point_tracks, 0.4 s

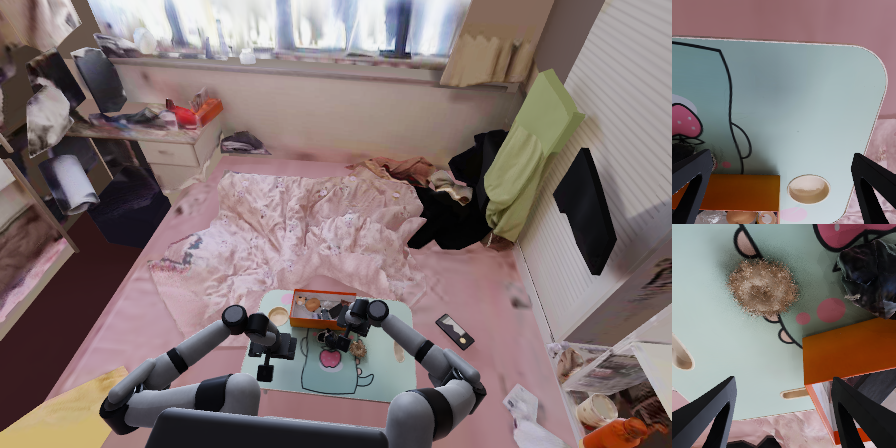R 69 363 1172, 10 59 80, -90 -28 32, 60. L -190 409 1049, -2 69 73, -100 -7 3, 89. Camera 1197, 2 -71 -71
0: (353.7, 315.3, 1.076)
1: (366.4, 332.6, 1.159)
2: (345.3, 323.8, 1.185)
10: (270.6, 338.0, 0.962)
11: (257.9, 353.6, 1.051)
12: (292.5, 356.4, 1.047)

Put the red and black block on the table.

0: (343.2, 290.2, 1.125)
1: (350.2, 312.4, 1.203)
2: (339.8, 296.4, 1.242)
10: (271.2, 338.4, 0.961)
11: (258.5, 354.0, 1.050)
12: (293.1, 356.8, 1.046)
